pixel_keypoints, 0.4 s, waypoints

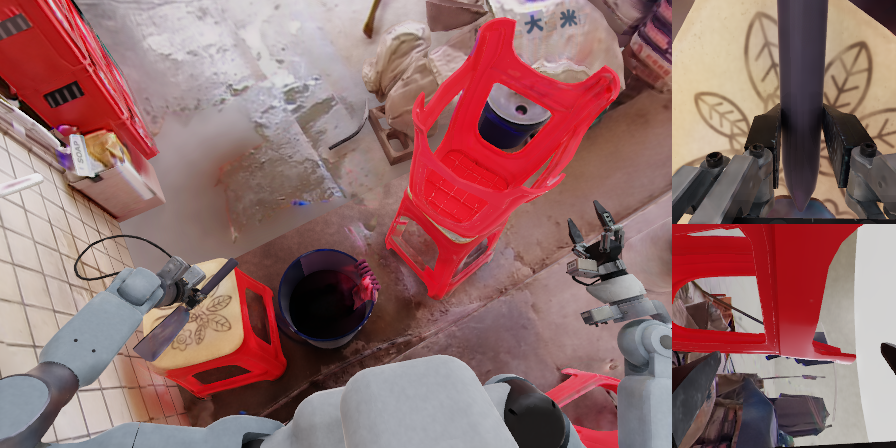R 545 -31 886, -22 -91 35, -2 -36 -93, 101. L -380 199 1128, 14 20 97, 78 59 -23, 24. Camera 1637, 0 -36 -93

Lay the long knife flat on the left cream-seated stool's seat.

R768555499729495503760462496 L342603500366608503362601497
